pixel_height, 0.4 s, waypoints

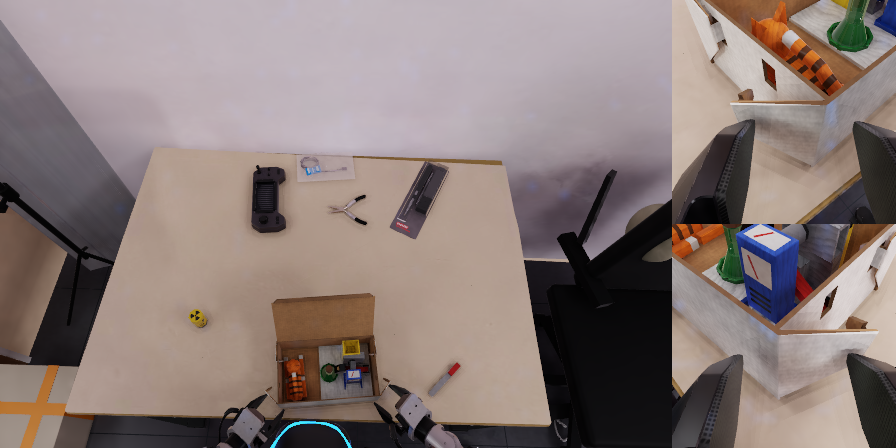R 131 1038 119, -66 43 61, 68 1 73, 50. L -128 1034 99, 54 43 72, 79 2 -61, 49. Camera 1098, 1 87 48, 100 -2 0

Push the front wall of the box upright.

R378392063501500500501 L279401064499500498502
